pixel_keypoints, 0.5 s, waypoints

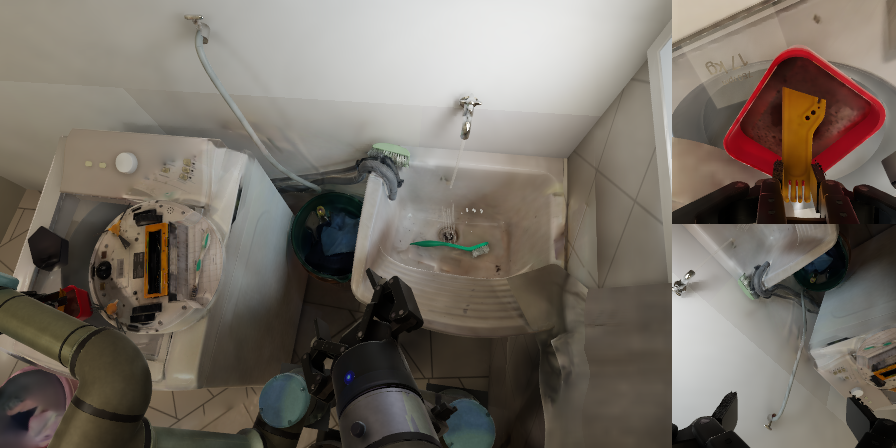R 13 93 500, -16 -44 88, -71 68 20, 88. L -735 197 1062, 42 -18 89, -84 -44 31, 24. Camera 1413, -14 -35 -92

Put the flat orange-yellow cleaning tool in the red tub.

R533720500541569500480651500 L176638511225610506229615514
